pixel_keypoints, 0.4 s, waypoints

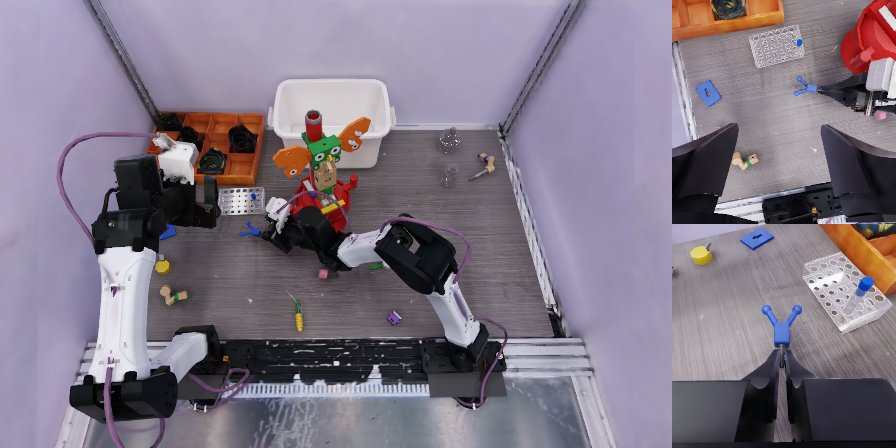R -190 28 1015, -91 -19 37, 36 -81 46, 6. L -298 -37 812, 13 -32 94, 98 15 -8, 86. Camera 968, 0 -49 -87

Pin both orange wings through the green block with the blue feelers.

R469531503429520504431513501 L331501500386480500338469500
